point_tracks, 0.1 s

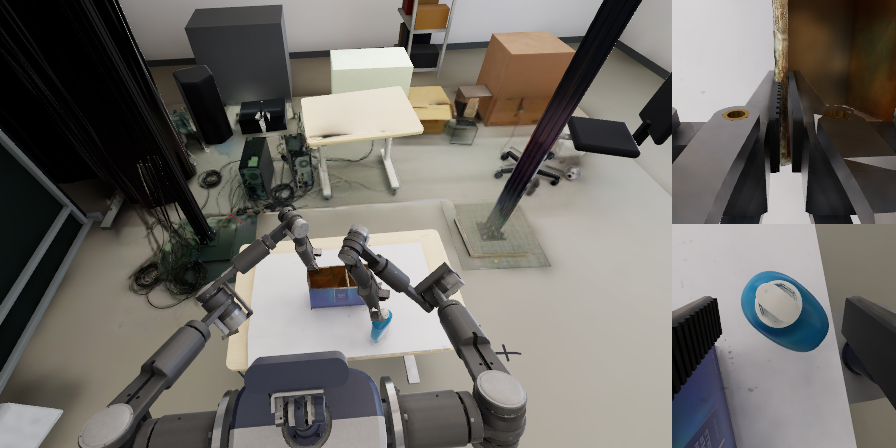R 158 294 1093, 37 62 69, -12 77 -62, 67. L -79 182 1272, 23 62 75, 8 75 -65, 4. Camera 1249, -2 -63 -77
0: (371.9, 293.7, 1.010)
1: (382.6, 298.3, 1.120)
2: (382.0, 322.3, 1.066)
10: (307.0, 253.0, 1.182)
11: (316.2, 272.3, 1.264)
12: (316.0, 267.2, 1.280)

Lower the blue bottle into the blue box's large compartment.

0: (373.4, 295.6, 1.025)
1: (384.1, 302.0, 1.130)
2: (383.5, 321.3, 1.086)
10: (307.0, 253.0, 1.182)
11: (316.2, 271.9, 1.265)
12: (316.0, 267.6, 1.278)
